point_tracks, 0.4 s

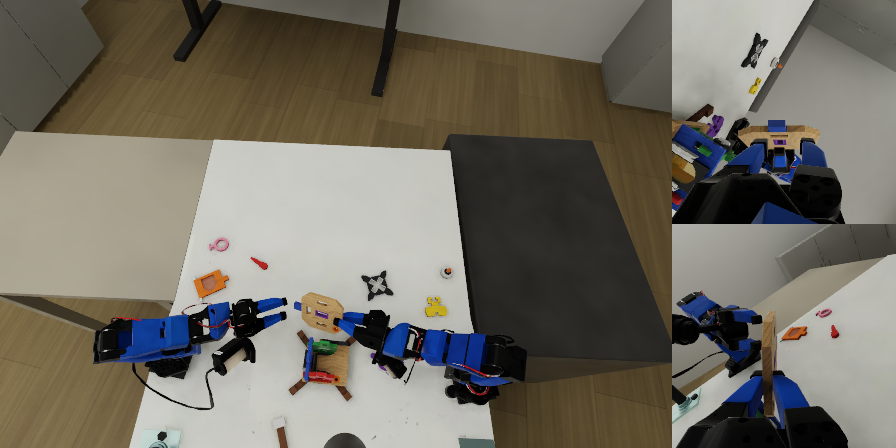R 15 181 696, -93 -24 27, 35 -47 81, 7. L -110 167 691, 94 -12 32, 7 -85 -52, 30. Camera 824, 2 -47 -88
0: (403.6, 335.4, 0.664)
1: (341.4, 320.6, 0.686)
2: (345.9, 311.5, 0.707)
10: (215.2, 322.2, 0.652)
11: (279.4, 300.2, 0.678)
12: (279.7, 318.6, 0.704)

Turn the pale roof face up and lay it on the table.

0: (403.6, 335.2, 0.664)
1: (341.9, 319.1, 0.688)
2: (345.3, 312.2, 0.704)
10: (216.4, 321.8, 0.654)
11: (280.4, 299.5, 0.679)
12: (280.7, 318.3, 0.705)
